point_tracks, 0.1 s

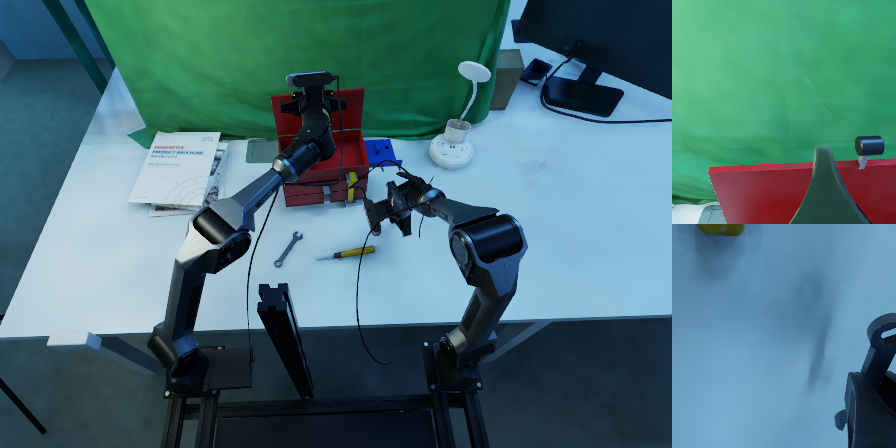R 156 -26 1029, -2 18 98, -28 -95 16, 10. L -57 -313 886, -11 -71 70, 99 -8 7, 40. Camera 914, 0 -54 -84
0: (401.9, 204.4, 0.911)
1: (395.1, 219.6, 1.026)
2: (391.8, 209.3, 1.031)
10: (315.2, 116.0, 0.802)
11: (324.5, 89.5, 0.889)
12: (298.7, 90.8, 0.884)

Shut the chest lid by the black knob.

0: (409.7, 203.6, 0.897)
1: (395.8, 211.4, 1.016)
2: (396.1, 204.0, 1.017)
10: (325.0, 124.2, 0.832)
11: (331.3, 91.3, 0.906)
12: (306.5, 93.5, 0.901)
